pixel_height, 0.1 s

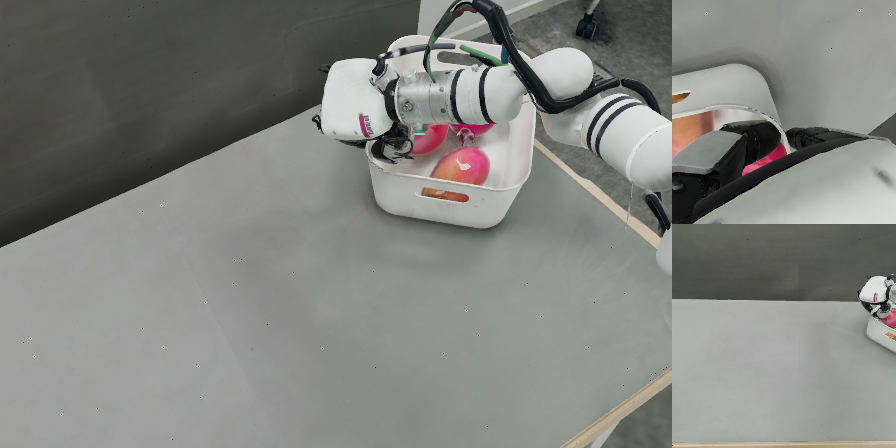R 40 674 663, 4 95 31, -92 -8 39, 3, tips 6 54 155, 2 80 158, -3 67 86, -21 69 81, -40 70 72. Camera 752, 0 78 62, 100 1 0

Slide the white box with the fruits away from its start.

R369148077500500500497
